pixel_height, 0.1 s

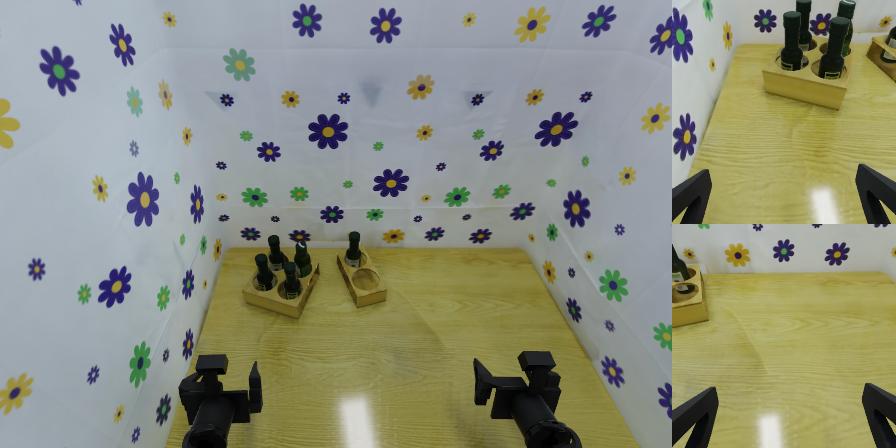R 318 625 288, 1 38 93, 100 0 -1, 89. L -200 636 284, -5 40 92, 100 2 4, 89. Base. Camera 808, 0 67 74, 100 0 0

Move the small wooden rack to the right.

R501365183500500500499 L231369172500500500500 B509504500
